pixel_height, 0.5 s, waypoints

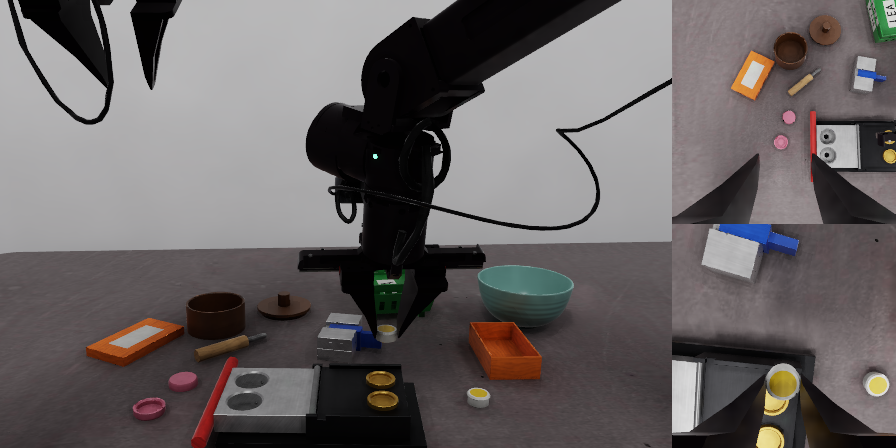R 50 231 535, -2 97 24, 100 0 7, 22. L -169 -7 491, 0 87 49, 100 1 -1, 34. Camera 307, 0 23 97, 100 0 0

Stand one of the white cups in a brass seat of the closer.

R384342068501502500499 L128075314500500500501
